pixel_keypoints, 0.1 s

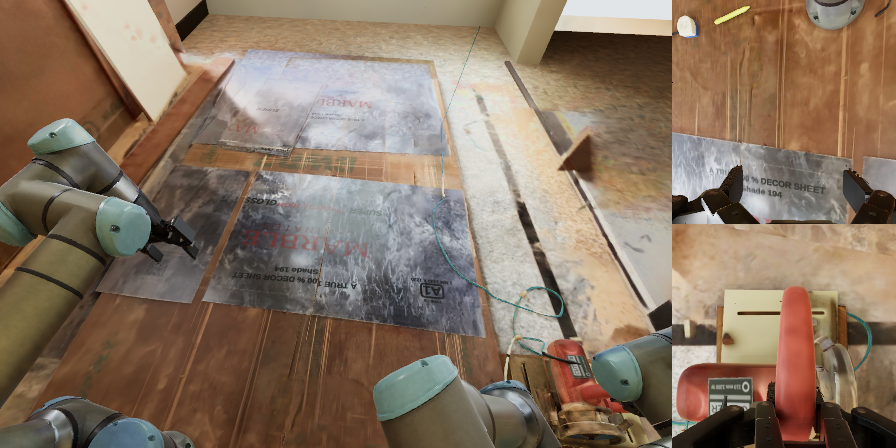R 616 370 771, 14 64 76, -10 77 -63, 30. L -340 71 752, 29 66 69, -95 14 27, 86. Camera 974, 2 -67 -75

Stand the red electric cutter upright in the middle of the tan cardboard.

R805725504775743491779756516 L306493500324553499363545501
